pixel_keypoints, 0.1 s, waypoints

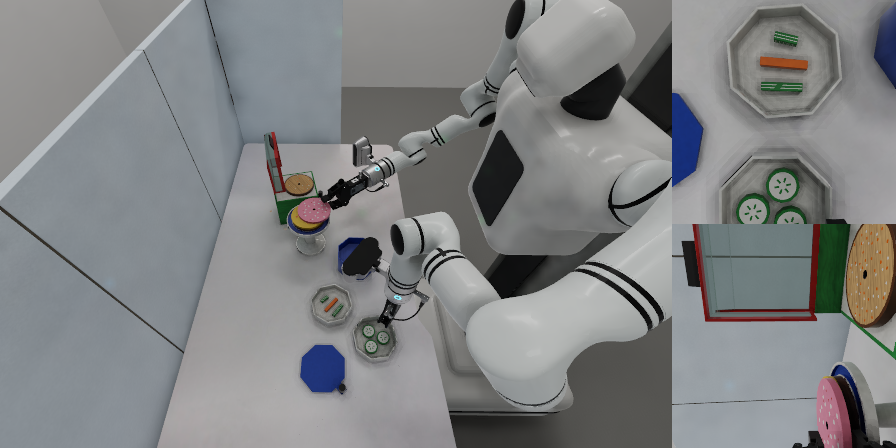R -26 -57 811, -80 50 -32, 5 60 80, 27. L 123 222 705, 0 64 77, 59 -63 51, 0. Camera 730, 0 -64 -77

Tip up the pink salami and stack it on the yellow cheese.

R531433510496453507497473515 L561607499554636500550646499
